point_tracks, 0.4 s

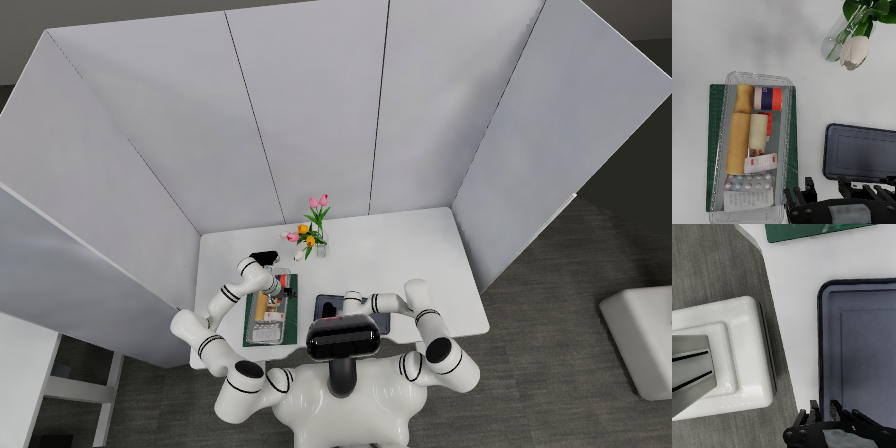R 59 419 1410, 2 51 86, 9 -86 50, 19. L -185 262 1285, 16 40 90, 98 -14 -11, 34. Camera 1469, -2 -50 -86
0: (351.3, 321.4, 1.307)
1: (350.6, 334.7, 1.401)
2: (351.3, 324.8, 1.420)
10: (274.3, 288.9, 1.176)
11: (291.9, 295.7, 1.282)
12: (277.5, 297.4, 1.288)

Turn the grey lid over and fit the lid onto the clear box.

0: (351.4, 321.6, 1.311)
1: (350.7, 334.7, 1.404)
2: (351.4, 325.0, 1.424)
10: (274.3, 288.9, 1.177)
11: (292.0, 295.7, 1.282)
12: (277.4, 297.4, 1.288)
